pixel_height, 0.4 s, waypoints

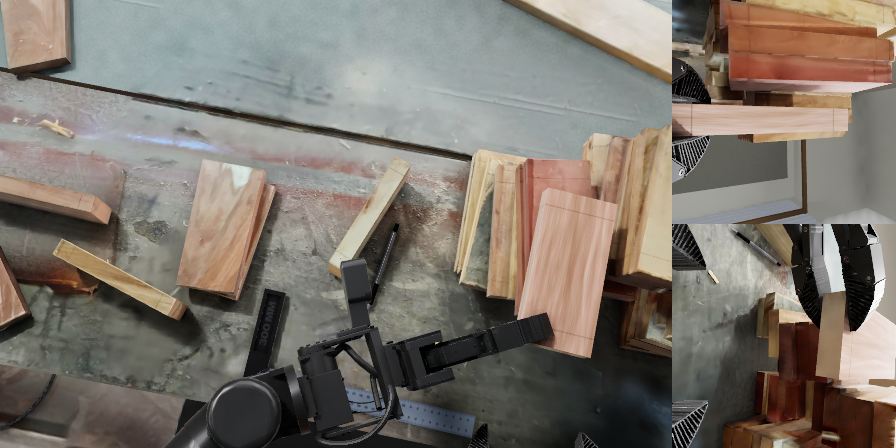R 229 916 -38, 7 58 81, 100 0 -9, 105. L 221 834 70, 96 2 27, 3 -100 -2, 24. Camera 1064, 0 98 22, 100 0 0

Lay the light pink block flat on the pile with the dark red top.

R530425148 L538332224498499498476
